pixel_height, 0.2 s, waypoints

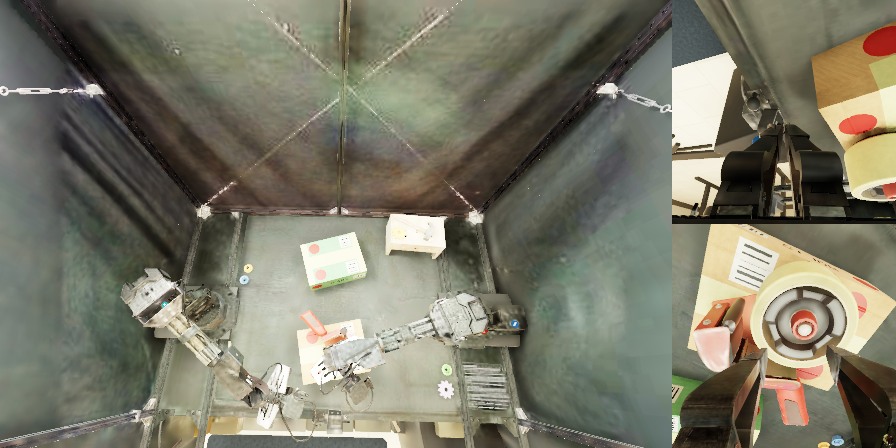R 8 948 24, 0 100 -1, -82 0 -58, 45. L -122 1011 -76, 47 87 -16, 31 0 95, 0. Camera 1137, 1 90 44, 100 -1 0

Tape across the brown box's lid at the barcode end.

R335362181502496501499 L294397124500505500500
